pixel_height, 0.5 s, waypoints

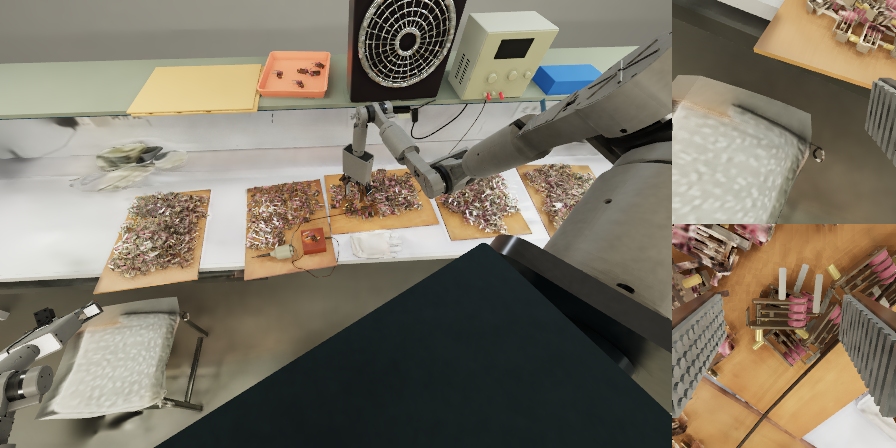R 67 758 668, 0 100 0, 77 1 -64, 55. L -683 725 232, -38 68 63, 86 1 51, 81. Base. Head -31 54. Camera 833, 0 82 58, 100 0 0

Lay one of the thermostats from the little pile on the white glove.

R354202044500502500501 B500500500
